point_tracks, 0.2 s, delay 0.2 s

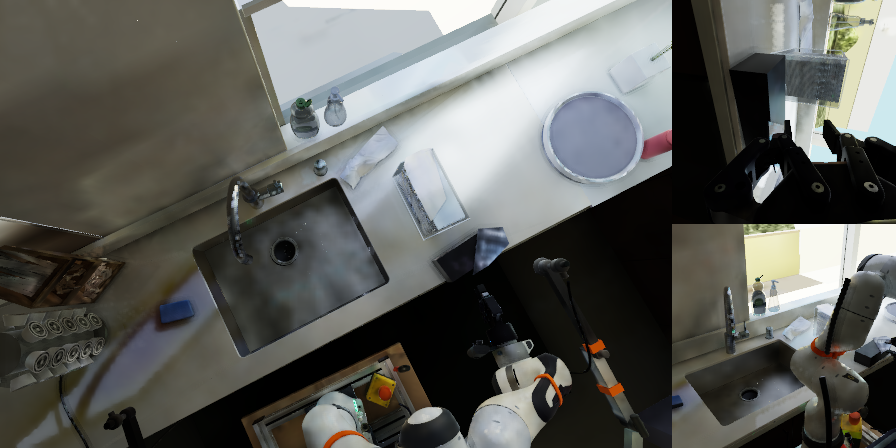R 436 201 1189, -29 -86 43, -15 -40 -90, 41. Camera 1332, 0 -14 -99
0: (498.4, 328.8, 1.138)
1: (478.1, 292.8, 1.216)
2: (481.7, 287.8, 1.161)

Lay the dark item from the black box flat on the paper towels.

0: (506.0, 319.3, 1.226)
1: (489.2, 282.8, 1.285)
2: (496.1, 280.9, 1.225)
